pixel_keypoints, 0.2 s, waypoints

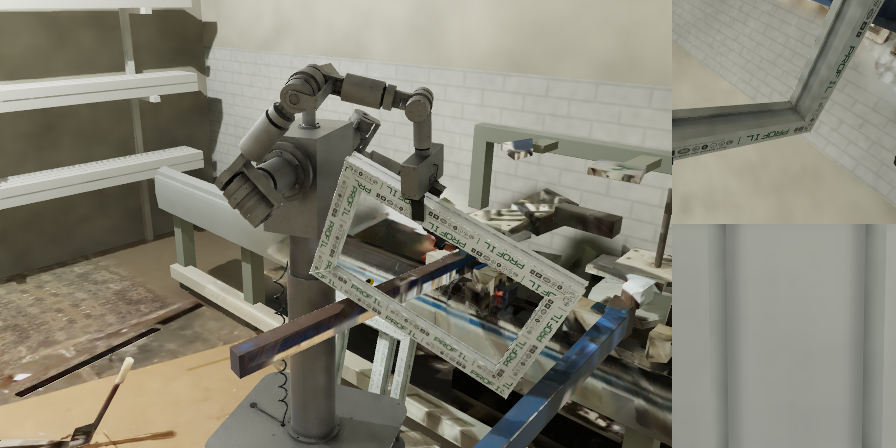R 215 -34 1499, 8 88 48, -51 45 -73, 52. L 345 66 1778, 14 50 -85, 84 40 37, 81. Base. Camera 1840, 0 -94 -34

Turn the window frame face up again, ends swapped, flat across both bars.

R588416503589478493586487512 L607500497630544498604516494 B500500500
